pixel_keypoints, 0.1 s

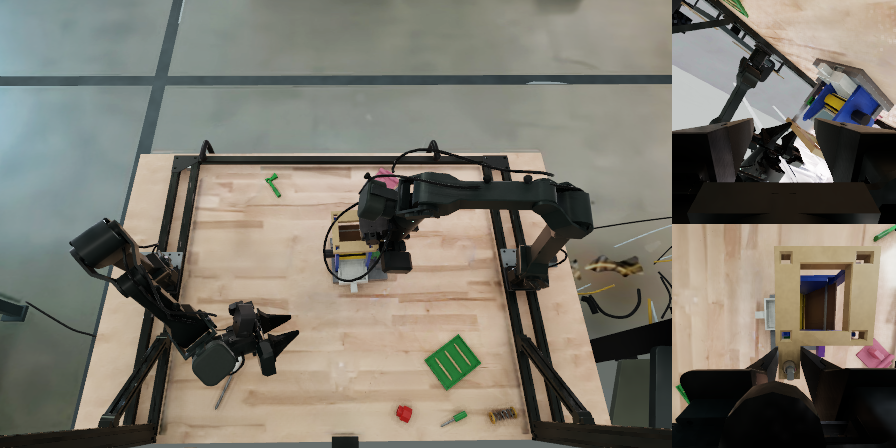R 104 45 928, -27 42 87, -6 -91 42, 24. L -102 228 892, 91 -23 34, -41 -41 82, 51. Camera 1027, 1 -42 -91

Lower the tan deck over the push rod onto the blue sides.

R566497506545536510544524499 L401679500450637503461669497
